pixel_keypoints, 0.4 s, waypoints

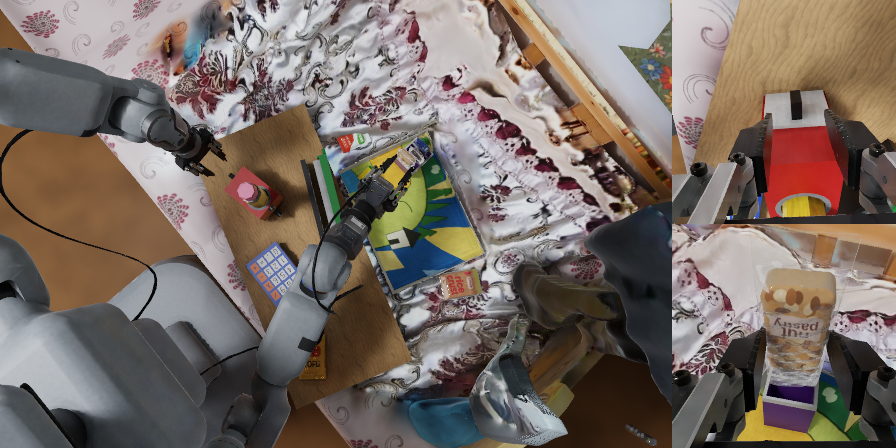R 144 -131 1181, 57 -70 43, 80 60 -9, 39. L -256 -125 1203, 26 24 94, 63 -78 2, 34. Camera 1390, -1 -5 -100

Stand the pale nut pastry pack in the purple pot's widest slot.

R542457498568399500575408503 L356384500392398500374431500
